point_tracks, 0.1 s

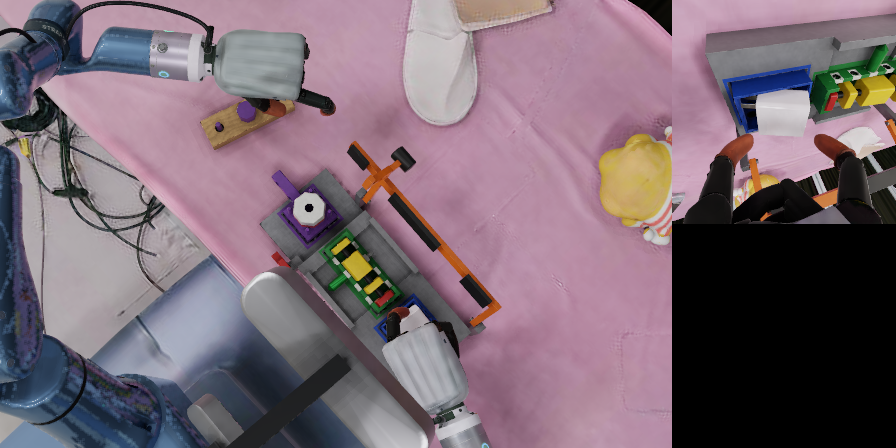R 115 146 1268, 25 -42 87, -63 -75 -18, 60, tips 29 91 127, 23 142 141, 4 69 73, -14 77 68, -33 79 67. L -44 -147 1200, 44 34 83, 88 4 -48, 54, tips -17 86 128, -3 132 151, 7 71 81, 25 77 72, 45 80 77. Camera 1374, 0 -15 -99
0: (404.6, 383.4, 1.163)
1: (439.7, 354.1, 1.275)
2: (403.1, 310.5, 1.260)
3: (0.029, 0.091, 0.127)
4: (0.023, 0.142, 0.141)
5: (0.004, 0.069, 0.073)
6: (-0.014, 0.077, 0.068)
7: (-0.033, 0.079, 0.067)
10: (253.8, 64.2, 1.100)
11: (326.9, 108.6, 1.183)
12: (277.2, 109.5, 1.218)
13: (-0.017, 0.086, 0.128)
14: (-0.003, 0.132, 0.151)
15: (0.007, 0.071, 0.081)
16: (0.025, 0.077, 0.072)
17: (0.045, 0.080, 0.077)

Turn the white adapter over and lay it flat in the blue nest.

0: (405.2, 383.1, 1.164)
1: (441.8, 355.7, 1.276)
2: (401.9, 308.3, 1.260)
6: (-0.014, 0.077, 0.067)
10: (253.7, 64.2, 1.100)
11: (329.2, 108.7, 1.181)
12: (274.9, 109.7, 1.219)
